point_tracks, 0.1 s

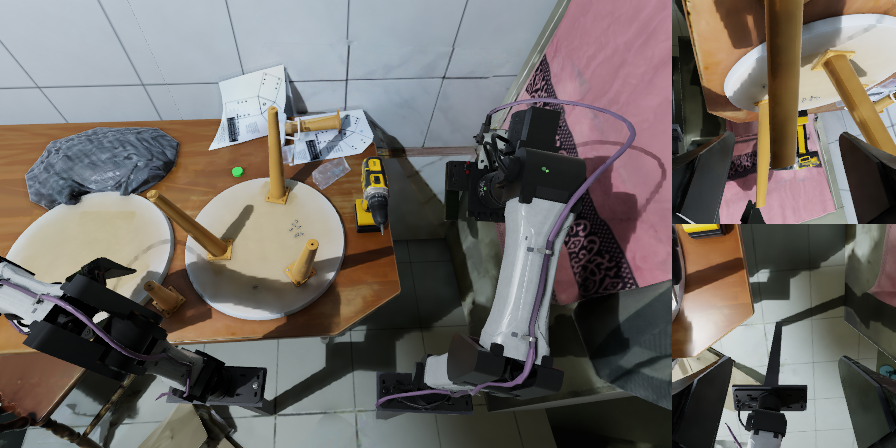R 255 -18 677, 0 1 100, 100 4 0, 87. L -425 144 752, 32 17 93, -37 -88 29, 86. Camera 891, 1 -51 -86
0: (501.2, 211.6, 0.557)
1: (443.4, 213.3, 0.677)
2: (500.3, 215.7, 0.677)
10: (75.2, 293.5, 0.640)
11: (127.1, 269.8, 0.767)
12: (137.6, 317.6, 0.736)

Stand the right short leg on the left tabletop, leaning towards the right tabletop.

0: (501.2, 211.7, 0.557)
1: (443.4, 213.3, 0.677)
2: (500.3, 215.7, 0.677)
10: (81.8, 293.0, 0.651)
11: (131.7, 269.7, 0.778)
12: (142.1, 317.2, 0.747)
